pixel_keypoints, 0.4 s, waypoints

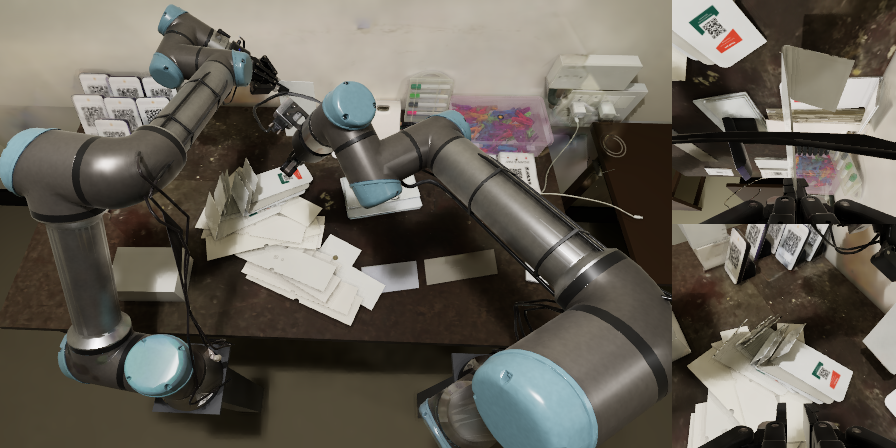R -95 -139 895, -39 14 91, 56 -75 35, 17. L -141 -363 1087, 81 37 45, 12 -86 50, 3. Camera 1055, -1 -46 -89

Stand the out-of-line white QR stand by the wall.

R475381500452415500462398500 L423266580459300573458304574
